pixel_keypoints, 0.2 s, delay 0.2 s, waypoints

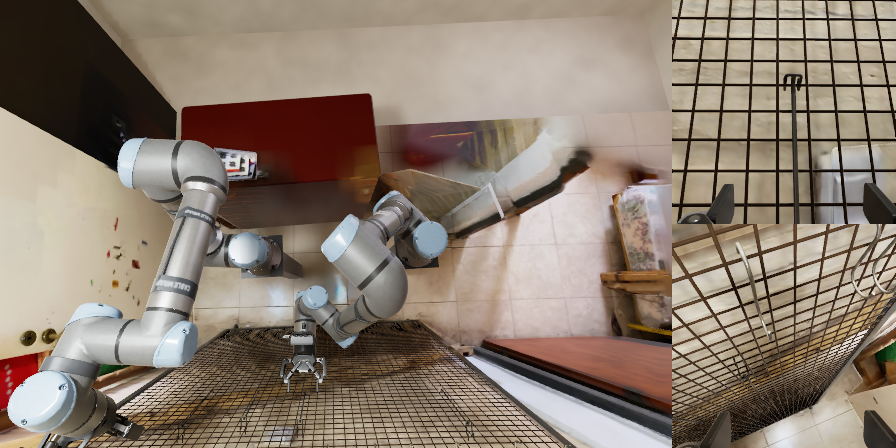R -481 438 734, -17 59 79, -94 -34 6, 88. L -104 531 1051, 1 86 -51, -100 1 0, 88. Camera 2401, 0 -20 -98

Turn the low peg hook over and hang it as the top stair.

R260787500304811500260784500 L469699488456760488477760487
